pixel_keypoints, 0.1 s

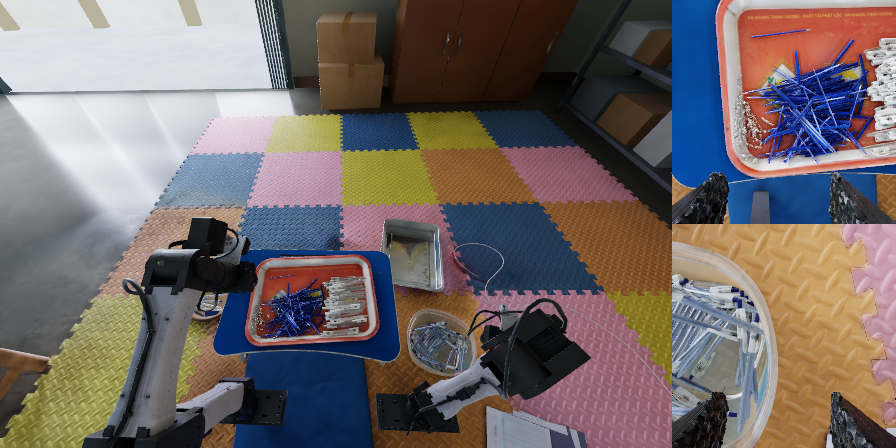R 503 380 827, 3 41 91, 95 27 -15, 52. L -229 144 645, 12 31 94, 99 -6 -11, 51. Camera 862, -2 -64 -77

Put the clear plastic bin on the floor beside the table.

R684672459648667463669676467 L384576500424584499396585501
